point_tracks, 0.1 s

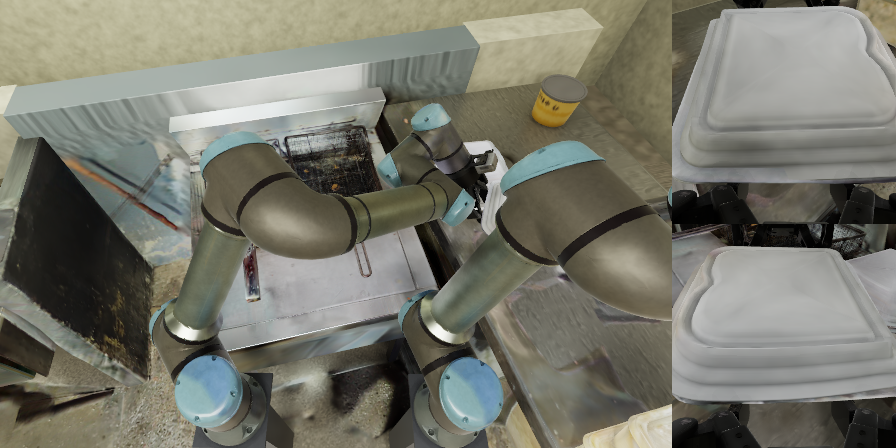R 555 17 948, -64 18 75, 39 -76 52, 69. L 385 -35 993, 60 64 48, -39 76 -52, 69. Camera 982, -1 -57 -82
0: (618.7, 221.7, 0.858)
1: (559.3, 245.1, 0.925)
2: (562.3, 217.4, 0.971)
10: (464.7, 177.9, 0.935)
11: (481.6, 223.4, 0.970)
12: (488.2, 198.1, 1.016)

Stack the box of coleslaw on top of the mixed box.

0: (618.3, 194.0, 0.853)
1: (559.8, 221.7, 0.916)
2: (560.3, 194.1, 0.963)
10: (461.9, 158.5, 0.917)
11: (480.9, 204.2, 0.954)
12: (485.2, 178.8, 1.001)
